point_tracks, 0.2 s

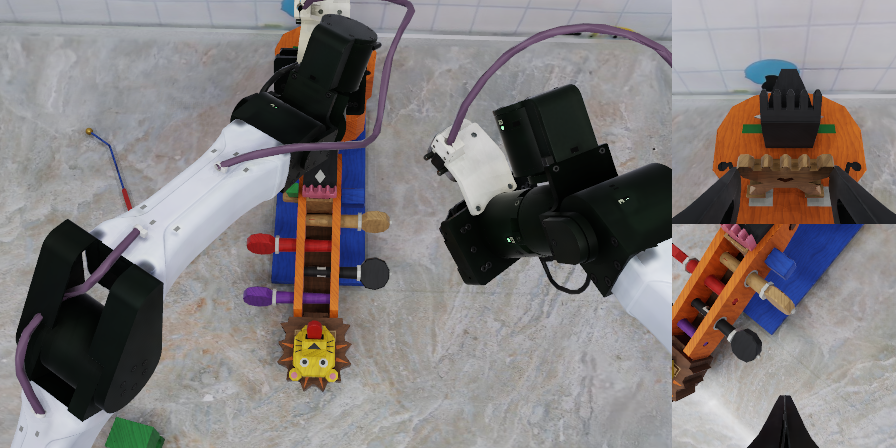R 112 8 719, -40 7 91, 78 -50 38, 0. L -17 -200 881, 1 -54 84, 100 3 1, 45. Camera 841, 2 -47 -88
0: (527.8, 223.2, 0.610)
1: (442.4, 237.2, 0.715)
2: (457.0, 227.1, 0.723)
10: (319.0, 98.0, 0.780)
11: (348.4, 60.0, 0.882)
12: (294.7, 58.3, 0.881)

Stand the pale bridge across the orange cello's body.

0: (527.7, 223.2, 0.609)
1: (442.5, 237.2, 0.715)
2: (457.0, 227.1, 0.723)
10: (319.8, 97.7, 0.777)
11: (330.3, 58.8, 0.878)
12: (313.7, 58.3, 0.878)
